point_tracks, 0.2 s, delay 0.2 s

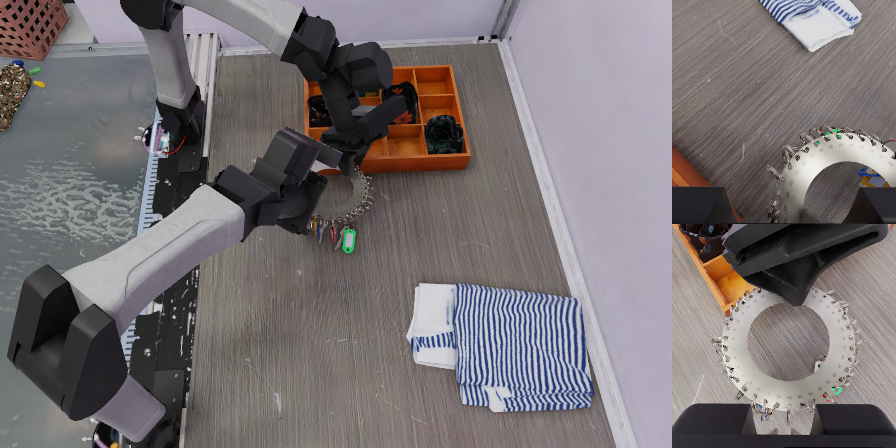R -61 -6 807, 28 -6 96, 86 46 -22, 11. L 28 -112 876, 34 79 51, -70 57 -43, 27. Camera 832, 0 -45 -89
0: (273.1, 225.0, 0.692)
1: (293.7, 216.6, 0.810)
2: (308.7, 224.6, 0.803)
10: (329.0, 107.6, 0.815)
11: (342.2, 171.9, 0.866)
12: (359.0, 159.2, 0.886)

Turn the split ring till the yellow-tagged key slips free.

0: (285.5, 200.4, 0.696)
1: (295.0, 215.6, 0.815)
2: (310.0, 224.3, 0.807)
10: (328.4, 110.7, 0.818)
11: (345.7, 170.6, 0.877)
12: (353.1, 165.2, 0.885)
